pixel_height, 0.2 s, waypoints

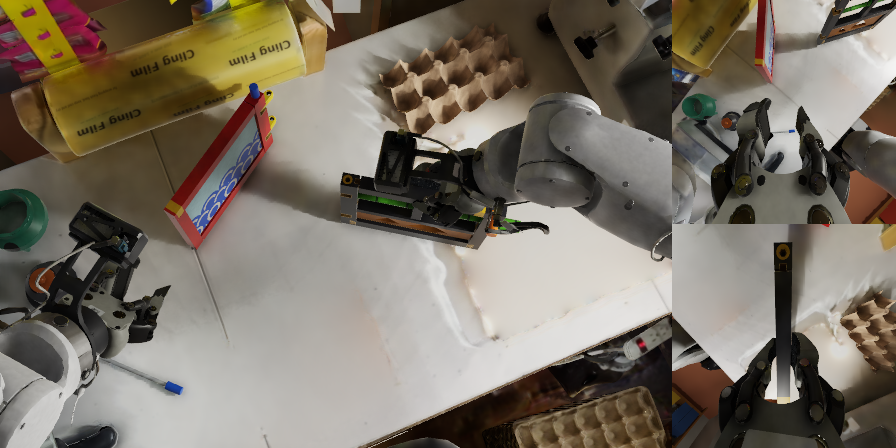R 112 903 325, -48 87 11, 21 0 98, 19. L -214 808 183, 29 76 57, 89 1 -46, 32. Camera 1063, 0 95 30, 100 0 0

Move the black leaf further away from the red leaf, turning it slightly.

R422197159500500500485 L146287256500500500501
